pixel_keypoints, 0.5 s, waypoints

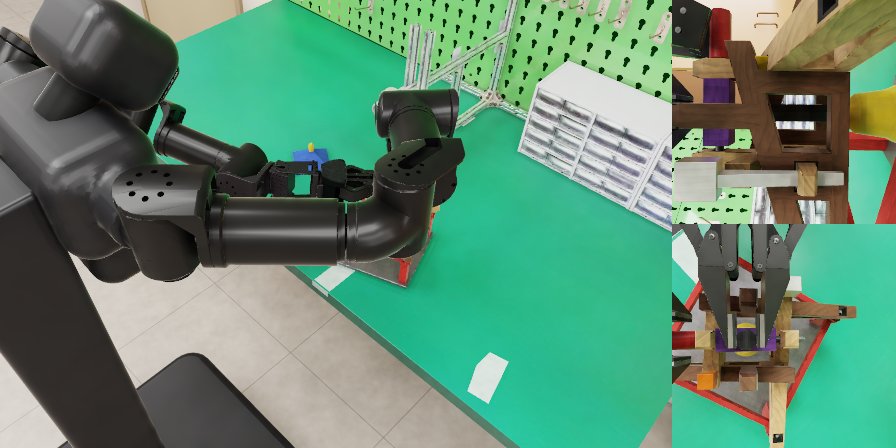R 116 -31 1236, -3 48 88, 100 -2 4, 25. L 106 -84 1262, 99 2 12, -6 -72 70, 13. Camera 1057, 1 -69 -72

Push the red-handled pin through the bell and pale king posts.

R566398457547450461572449461 L494439500548430504550452496
